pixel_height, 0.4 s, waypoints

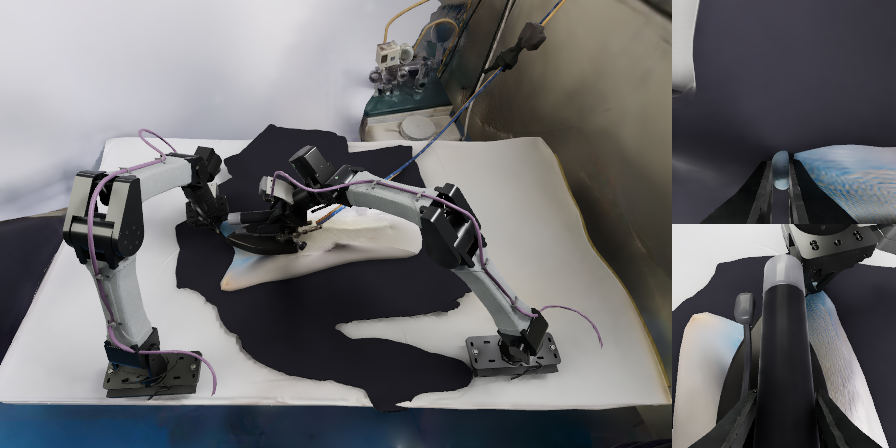R -156 748 486, -80 60 -7, -5 6 100, 31. L -328 835 510, 0 100 -1, 96 0 28, 9. Camera 869, 0 85 53, 100 -1 0

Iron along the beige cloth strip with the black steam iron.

R313215082493501483469 L216226035500500500492
